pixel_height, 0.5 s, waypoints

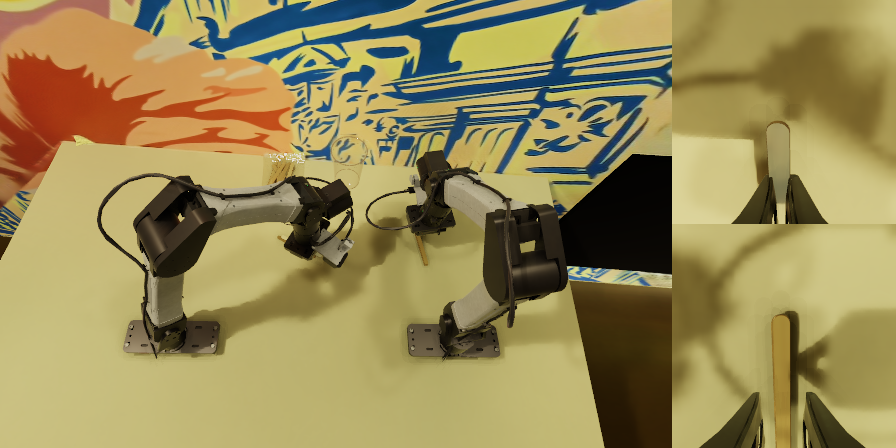R 232 875 453, -1 99 10, 99 0 17, 22. L -47 879 401, 0 100 5, -47 5 -88, 8. Camera 925, 2 88 47, 100 -2 0

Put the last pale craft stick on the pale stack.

R422228053501500500501 L272235068501421498497
